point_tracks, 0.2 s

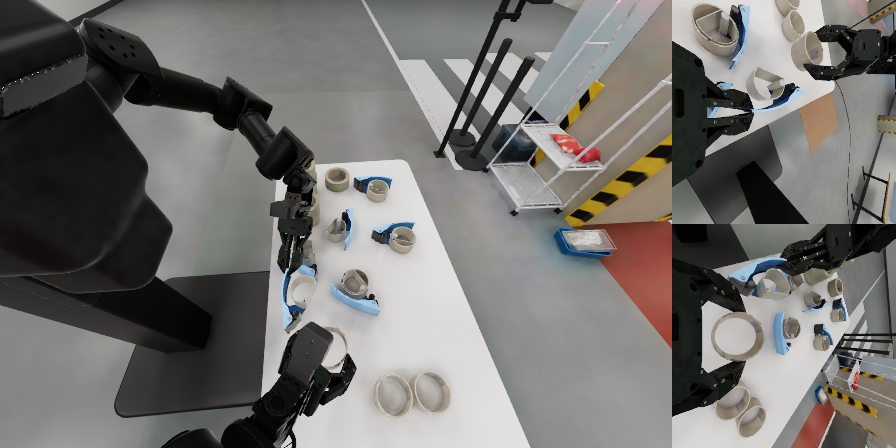R -10 271 543, 33 0 95, 87 40 -30, 82. L -133 135 665, -18 97 18, -97 -21 16, 2. Camera 717, 0 -60 -80
0: (308.4, 374.7, 0.430)
1: (312.5, 331.4, 0.558)
2: (351.4, 356.1, 0.528)
10: (294.8, 231.1, 0.644)
11: (284.6, 271.6, 0.667)
12: (292.0, 273.6, 0.664)

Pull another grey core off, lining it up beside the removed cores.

0: (307.7, 387.2, 0.427)
1: (327.7, 348.4, 0.547)
2: (347.4, 370.0, 0.521)
10: (283.9, 249.9, 0.628)
11: (280.3, 292.7, 0.647)
12: (287.7, 293.1, 0.647)
